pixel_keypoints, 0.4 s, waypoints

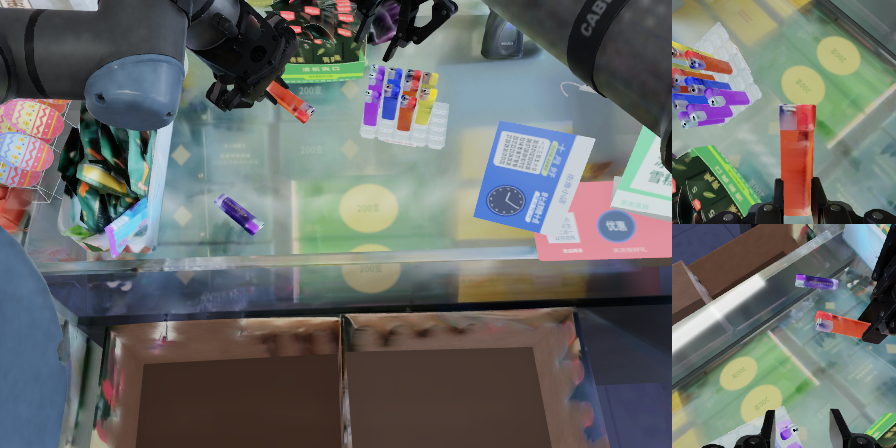R 50 -226 738, -34 62 71, -80 -58 13, 40. L -81 -177 780, 31 23 92, -63 78 2, 21. Camera 751, 1 -46 -89

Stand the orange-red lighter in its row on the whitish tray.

R599126525552262483524219496 L427283492483333482481312488
